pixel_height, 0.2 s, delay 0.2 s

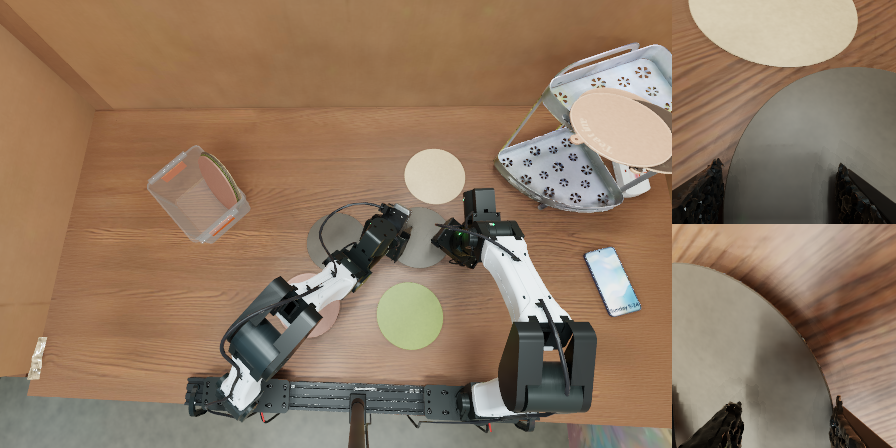R 204 893 194, -20 97 16, 76 26 -59, 42. L 100 909 250, 54 61 58, 80 -16 -58, 54. Camera 945, -6 96 27, 100 6 0

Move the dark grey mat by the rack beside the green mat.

R428245037502495506499 L402232034499511493499
